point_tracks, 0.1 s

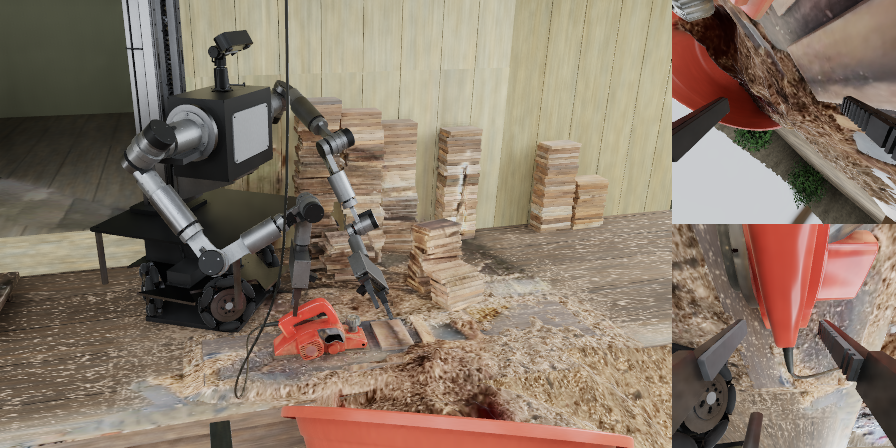R -116 230 1735, -12 94 33, 12 34 -93, 60. L 139 252 1820, 30 74 -60, 47 43 77, 92. Camera 951, 0 -94 -34
0: (298.8, 267.1, 1.696)
1: (293.6, 299.8, 1.772)
2: (295.3, 313.1, 1.698)
10: (370.1, 277.5, 1.892)
11: (391.2, 316.2, 1.863)
12: (375.6, 303.7, 1.777)

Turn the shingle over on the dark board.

0: (298.9, 267.1, 1.696)
1: (293.7, 299.8, 1.772)
2: (295.4, 313.1, 1.698)
10: (371.9, 279.2, 1.897)
11: (390.6, 319.0, 1.872)
12: (383.2, 303.3, 1.781)
